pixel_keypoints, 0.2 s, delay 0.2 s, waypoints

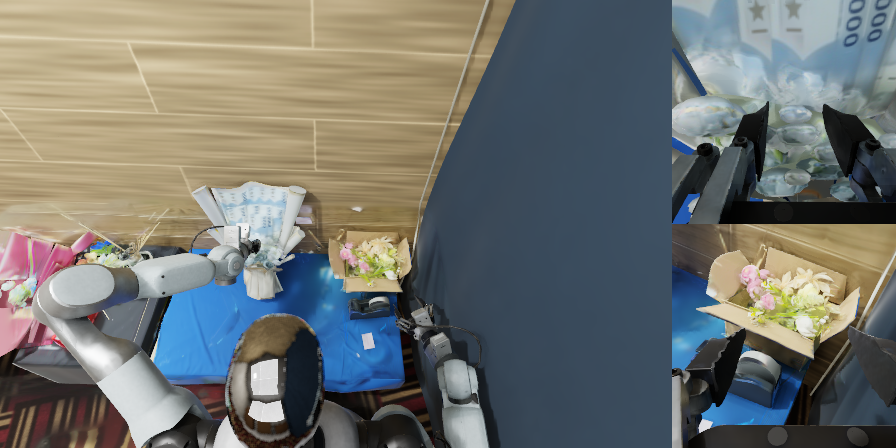R 227 254 1133, -30 -51 80, 91 -40 9, 74. L -300 59 1230, 0 -15 99, 100 5 0, 40. Camera 1286, 3 -62 -79

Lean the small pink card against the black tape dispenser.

R582661531553640536572616533 L403540451423530456402528456
